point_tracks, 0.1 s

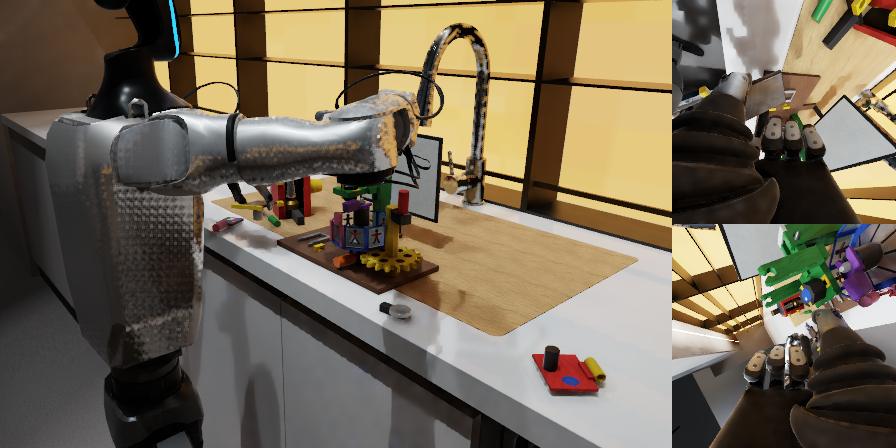R -1 -91 870, 9 42 90, 92 31 -24, 30, tips -7 -73 142, -5 -119 144, 3 -82 91, 19 -84 92, 32 -91 85. L -139 -35 1002, 12 91 40, 91 7 -42, 42, tips -5 75 140, -4 131 141, 6 89 85, 19 95 84, 32 100 78. Camera 378, 0 -94 -33
0: (327.4, 119.9, 0.762)
1: (320.7, 160.6, 0.876)
2: (350.5, 169.8, 0.864)
3: (-0.007, -0.073, 0.142)
4: (-0.005, -0.119, 0.144)
5: (0.003, -0.082, 0.091)
6: (0.019, -0.084, 0.092)
7: (0.032, -0.091, 0.085)
10: (246.0, 139.2, 0.954)
11: (273.0, 205.2, 0.990)
12: (243.8, 203.4, 1.015)
13: (-0.005, 0.075, 0.140)
14: (-0.004, 0.131, 0.141)
15: (0.006, 0.089, 0.085)
16: (0.019, 0.095, 0.084)
17: (0.032, 0.100, 0.078)

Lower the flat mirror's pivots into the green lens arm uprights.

0: (312.0, 112.9, 0.739)
1: (304.9, 142.2, 0.858)
2: (333.6, 152.5, 0.852)
10: (258.7, 128.5, 0.951)
11: (273.0, 197.4, 0.978)
12: (263.2, 197.4, 0.986)
